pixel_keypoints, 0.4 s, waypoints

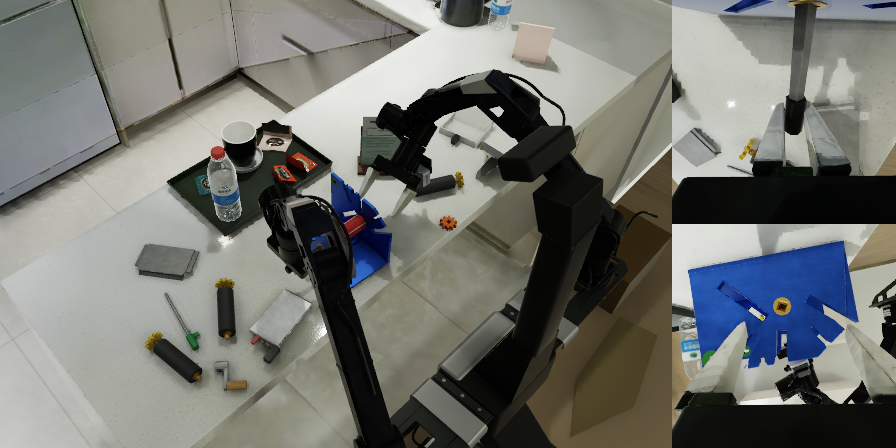R 94 -45 1420, -49 86 14, 64 46 -62, 98. L -92 89 1352, -3 45 89, 70 65 -30, 18. Camera 1148, 0 -66 -75

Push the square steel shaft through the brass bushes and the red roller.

R568401500523453502561489499 L461521504465562505458551502
